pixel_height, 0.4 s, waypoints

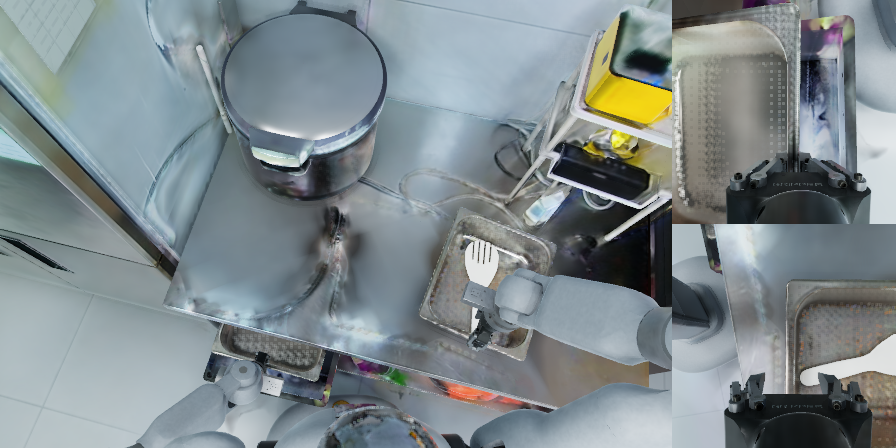R 324 1118 207, -4 100 1, 40 1 92, 64. L -188 1457 176, 7 96 28, -25 29 -93, 12. Camera 1821, 1 92 39, 100 -1 0

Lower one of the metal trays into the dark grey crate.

R473333701500500498499 L269359364501501500488
